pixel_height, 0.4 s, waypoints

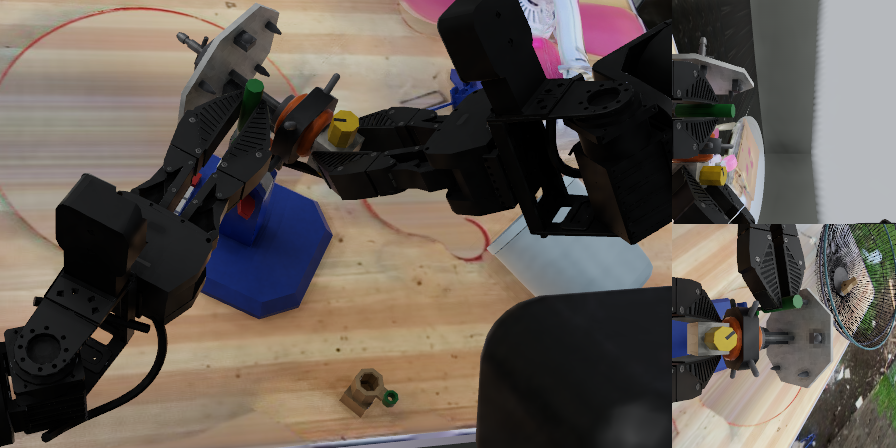R 137 622 449, -57 72 40, 57 0 82, 30. L 54 595 452, 42 0 91, 91 1 -42, 13. Camera 850, 18 84 51, 98 -21 0

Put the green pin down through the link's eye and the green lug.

R342153228500500500488 L245116253500500500487
